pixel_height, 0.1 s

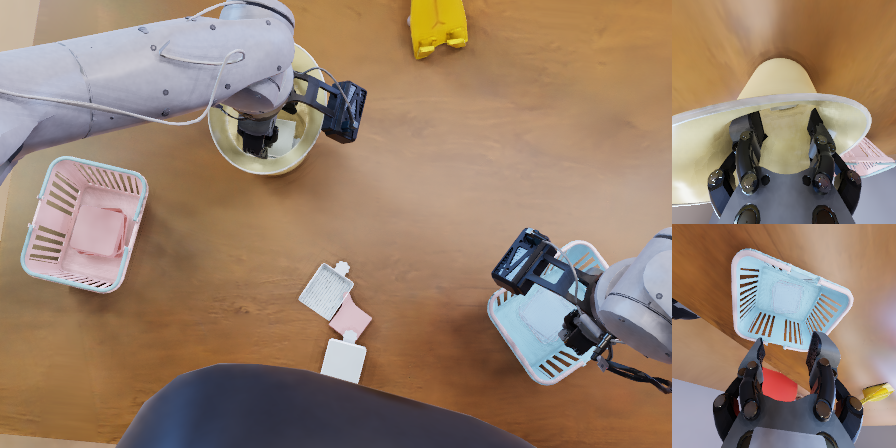R 289 929 65, 0 100 0, 61 0 80, 61. L -90 984 308, -1 100 0, -21 -1 -98, 58. Camera 1055, 0 98 18, 100 0 0

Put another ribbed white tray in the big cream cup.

R582315126500500500501 L269121119501500499499
